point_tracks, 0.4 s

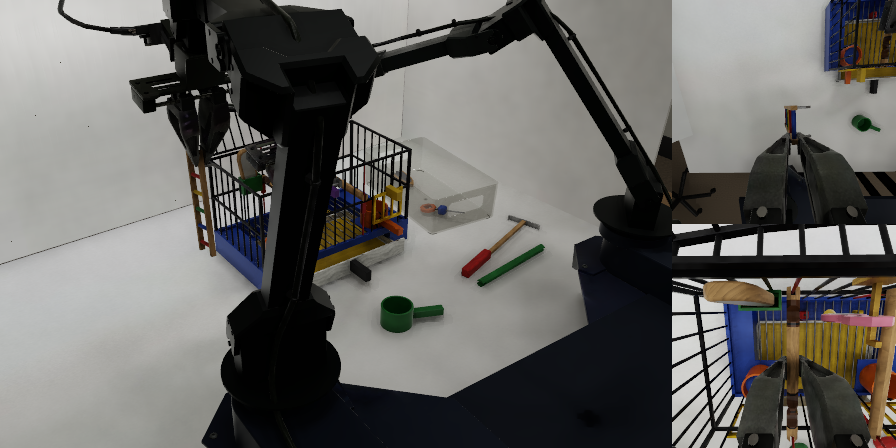R -86 -55 1192, -14 73 67, 81 -31 50, 11. L -168 -87 863, -8 80 60, 84 -27 48, 6. Camera 668, 0 -87 -50
0: (292.3, 134.7, 1.112)
1: (278.0, 194.4, 1.184)
2: (293.3, 189.3, 1.200)
10: (196.5, 63.5, 0.791)
11: (209.9, 151.8, 0.869)
12: (190.4, 156.5, 0.857)

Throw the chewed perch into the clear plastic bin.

0: (303.8, 131.2, 1.082)
1: (281.2, 179.7, 1.170)
2: (291.2, 176.7, 1.180)
10: (196.6, 63.6, 0.791)
11: (207.8, 152.3, 0.868)
12: (192.8, 155.9, 0.858)
